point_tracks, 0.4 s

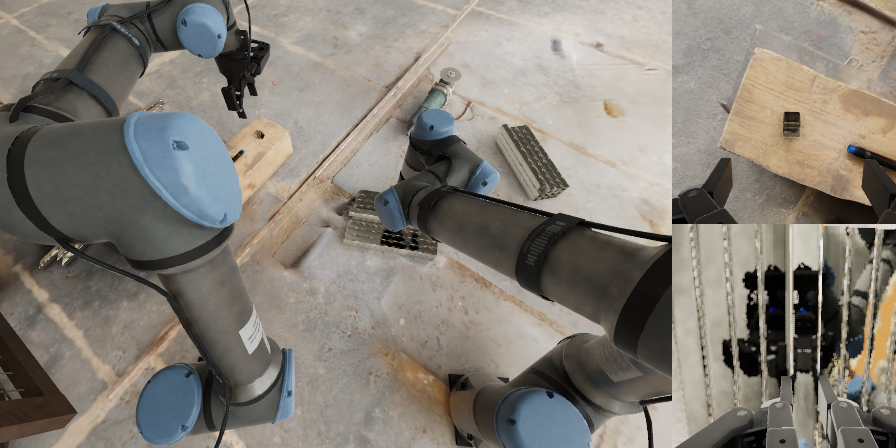R 189 -21 783, 0 56 83, -20 81 -55, 19. L -248 -334 780, 3 45 89, -20 88 -44, 87. Camera 754, -3 -45 -89
0: (411.5, 188.5, 0.684)
1: (402.4, 211.1, 0.794)
2: (401.5, 222.1, 0.773)
10: (233.9, 66.0, 0.673)
11: (242.5, 120.1, 0.756)
12: (255.2, 94.2, 0.804)

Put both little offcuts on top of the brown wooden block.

0: (410.3, 194.9, 0.679)
1: (401.8, 214.1, 0.791)
2: (401.0, 221.6, 0.780)
